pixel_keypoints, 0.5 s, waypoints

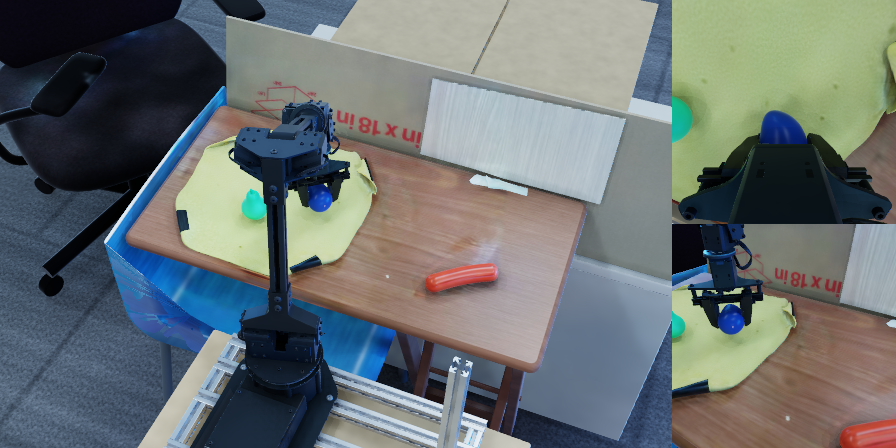R -27 -45 1414, 1 70 72, 96 -19 18, 38. Camera 1040, 0 -69 -73

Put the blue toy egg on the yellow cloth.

R481376506468464508496457506
